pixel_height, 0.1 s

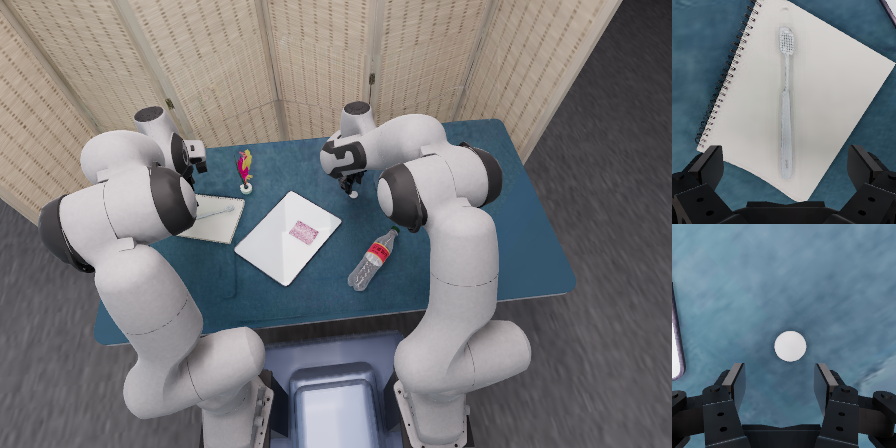R 40 1044 796, -1 100 -1, 62 1 78, 48. L -462 980 721, 0 100 1, 30 1 -95, 85. Camera 1122, -2 85 52, 100 2 0

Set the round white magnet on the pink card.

R354184068501500499501 L193194142500500500501
